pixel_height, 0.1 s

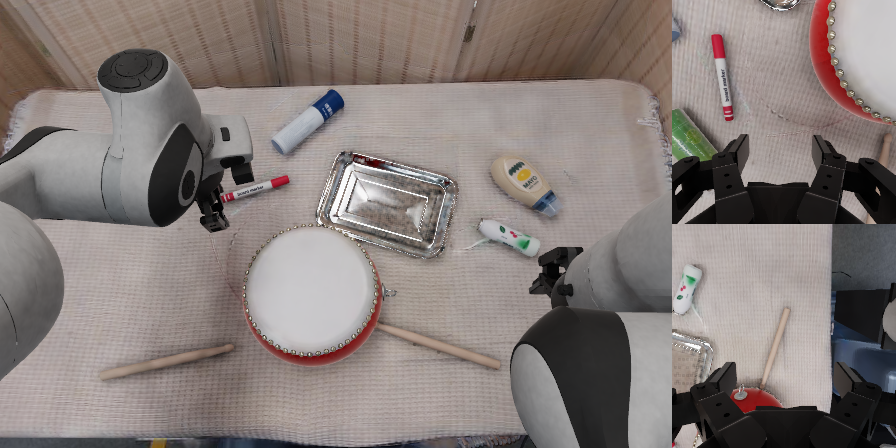R 234 573 99, -1 100 -2, -1 -2 -100, 85. L -209 700 323, 1 100 0, 24 0 -97, 56. Camera 871, -2 92 38, 100 2 0

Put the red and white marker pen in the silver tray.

L226194153500496500493
